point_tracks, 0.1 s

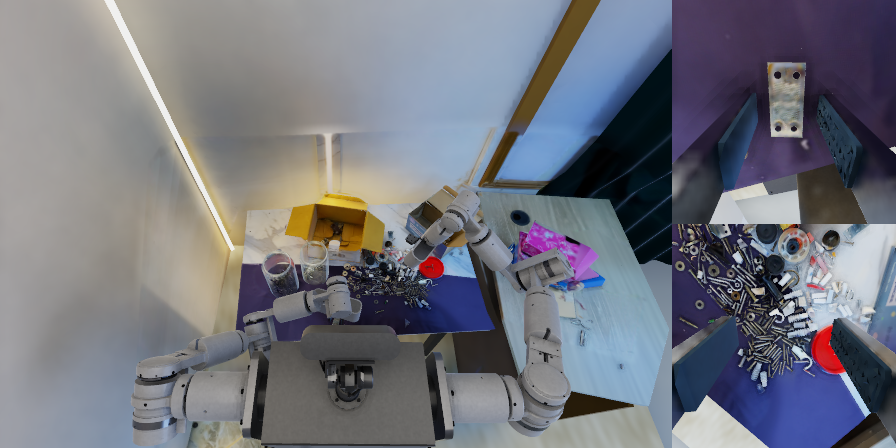R 260 110 1221, -14 36 92, 65 -67 36, 60. L 2 344 1282, 0 56 83, 95 25 -17, 39. Camera 1275, 0 -55 -83
0: (424.6, 245.3, 1.110)
1: (405.0, 264.3, 1.206)
2: (418.5, 247.9, 1.235)
10: (336.6, 307.6, 1.182)
11: (344.3, 322.1, 1.277)
12: (328.8, 317.3, 1.287)

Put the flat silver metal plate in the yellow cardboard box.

0: (424.6, 245.2, 1.110)
1: (405.0, 264.3, 1.206)
2: (418.4, 247.9, 1.235)
10: (336.7, 307.9, 1.184)
11: (344.2, 322.3, 1.279)
12: (329.0, 317.6, 1.288)
